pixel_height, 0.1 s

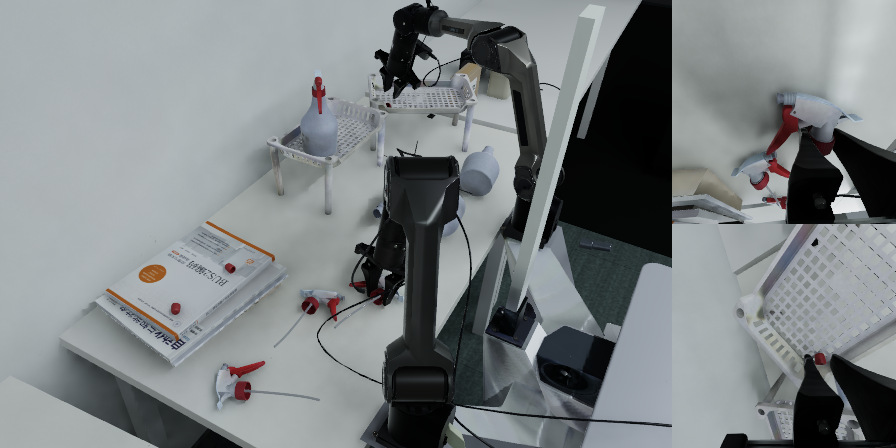R 146 665 1410, -11 95 31, 67 30 -68, 25. L 86 813 815, -17 97 -19, 73 -1 -68, 30. Camera 834, 0 62 79, 100 0 0

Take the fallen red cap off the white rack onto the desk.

R392097150496500497499 L380294020500500500493
